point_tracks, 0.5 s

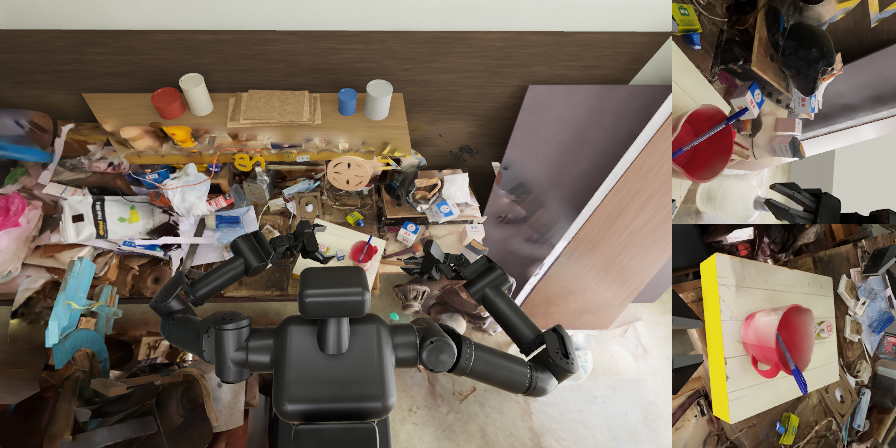R 249 147 1248, -72 5 69, 38 -80 46, 20. L -9 64 1243, 88 -6 47, 31 83 -46, 106. Camera 1321, 2 -49 -87
0: (438.0, 266.9, 1.165)
1: (404.9, 270.7, 1.239)
2: (408.3, 260.9, 1.257)
10: (301.8, 245.4, 1.187)
11: (339.0, 258.0, 1.215)
12: (328.1, 227.2, 1.272)

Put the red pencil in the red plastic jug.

0: (438.0, 266.9, 1.165)
1: (405.0, 270.6, 1.239)
2: (408.3, 260.9, 1.257)
10: (262.8, 241.1, 1.213)
11: (298.0, 258.1, 1.243)
12: (292.3, 227.2, 1.303)
